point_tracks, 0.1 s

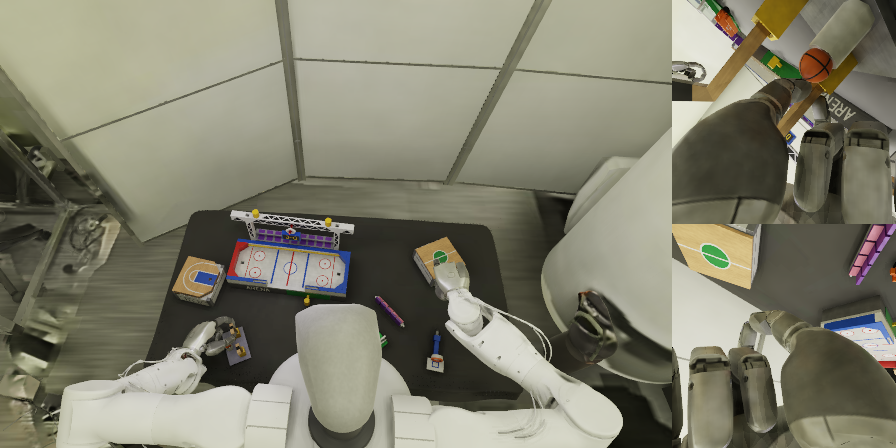R 313 152 1221, 7 5 100, -15 99 -4, 0, tips -41 -88 188, -40 -90 189, -28 -73 99, -8 -77 94, 10 -84 84. L -324 340 1278, 69 9 71, -41 -76 50, 8, tips -44 84 189, -44 100 187, -28 77 99, -7 79 94, 11 85 83. Camera 1320, 2 -54 -84
0: (446.2, 276.9, 1.102)
1: (438.8, 270.6, 1.222)
2: (437.9, 277.1, 1.221)
3: (-0.041, -0.088, 0.188)
4: (-0.040, -0.090, 0.189)
5: (-0.028, -0.073, 0.099)
6: (-0.008, -0.077, 0.094)
7: (0.010, -0.084, 0.084)
10: (199.4, 334.5, 1.192)
11: (233.3, 326.5, 1.285)
12: (235.9, 334.4, 1.271)
13: (-0.044, 0.084, 0.189)
14: (-0.044, 0.100, 0.187)
15: (-0.028, 0.077, 0.099)
16: (-0.007, 0.079, 0.094)
17: (0.011, 0.085, 0.083)

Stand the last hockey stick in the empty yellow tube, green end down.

0: (446.1, 276.9, 1.102)
1: (438.7, 270.7, 1.222)
2: (437.8, 277.2, 1.221)
10: (199.4, 334.5, 1.192)
11: (232.7, 324.5, 1.289)
12: (236.5, 336.5, 1.268)
